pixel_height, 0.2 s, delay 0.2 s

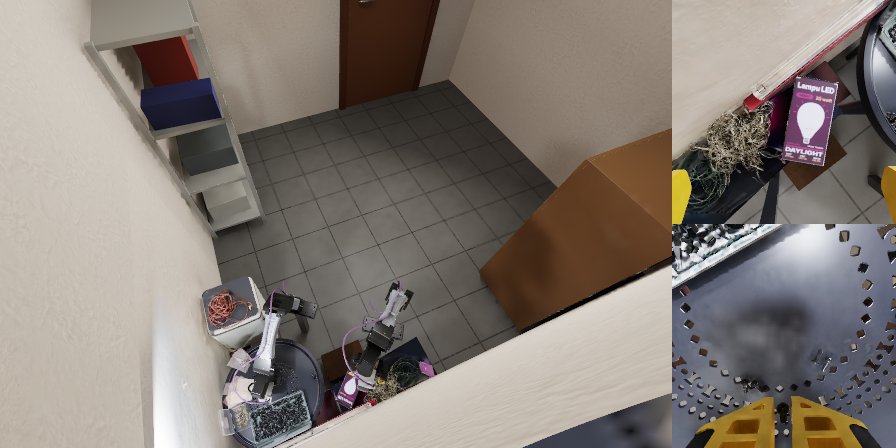R -289 1568 152, -2 99 -13, -100 -1 8, 4. L 118 1337 144, -11 89 -45, -97 0 25, 93. Camera 1635, 0 85 53, 100 0 0

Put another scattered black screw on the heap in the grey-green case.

R277396080486484496496 L366377297
